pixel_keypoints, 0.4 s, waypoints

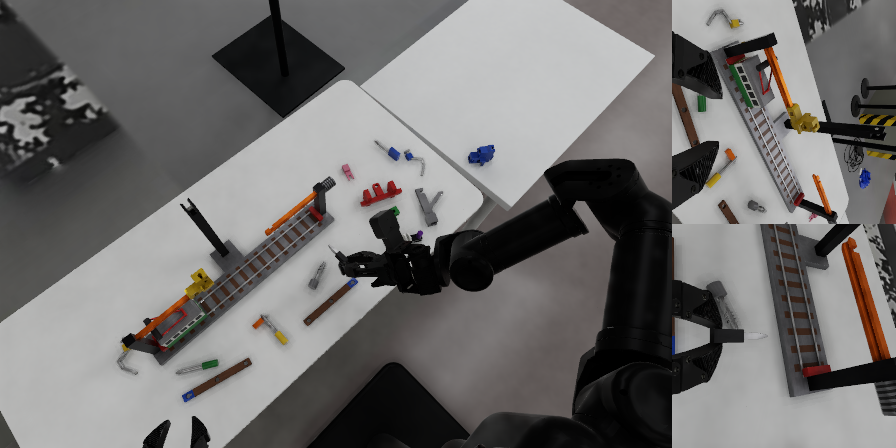R 27 94 1017, -60 0 80, 71 -46 54, 13. L -265 343 706, -11 -54 84, 99 -12 5, 38. Camera 1053, 0 -39 -92

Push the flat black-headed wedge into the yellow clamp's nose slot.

R512590480466593449470590449 L329888500365794500328803500
